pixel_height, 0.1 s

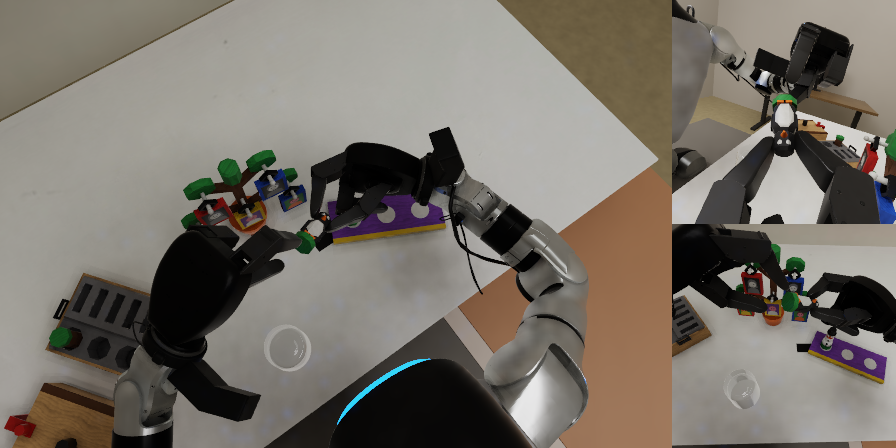R -22 562 197, -59 -2 -81, -78 -22 58, 17, tips -4 86 144, 2 121 142, -47 55 75. L -66 522 144, 58 63 52, 50 -78 39, 39, tips 12 77 135, 14 133 133, 55 59 66. Camera 765, -1 95 32, 100 1 0

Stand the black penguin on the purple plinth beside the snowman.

R345204201535498490493i500500500 L264260259499497499508t500501500i500500500m500500500
